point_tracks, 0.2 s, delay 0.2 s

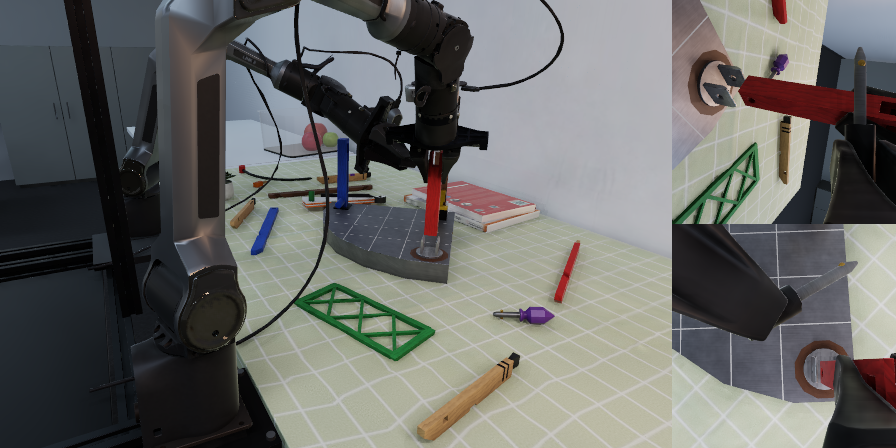R 155 -79 699, 15 66 74, 95 10 -29, 20. L 109 -108 745, 61 63 -48, 27 -74 -62, 13. Camera 337, 0 -94 -34
0: (436.3, 108.4, 0.611)
1: (422.5, 172.6, 0.705)
2: (448.3, 174.4, 0.694)
10: (356.1, 122.0, 0.803)
11: (405.5, 150.8, 0.734)
12: (398.2, 167.4, 0.755)

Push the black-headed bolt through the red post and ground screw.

0: (437.1, 110.6, 0.613)
1: (428.6, 174.9, 0.705)
2: (441.6, 175.8, 0.699)
10: (356.0, 122.1, 0.803)
11: (404.0, 154.2, 0.739)
12: (399.7, 164.2, 0.751)
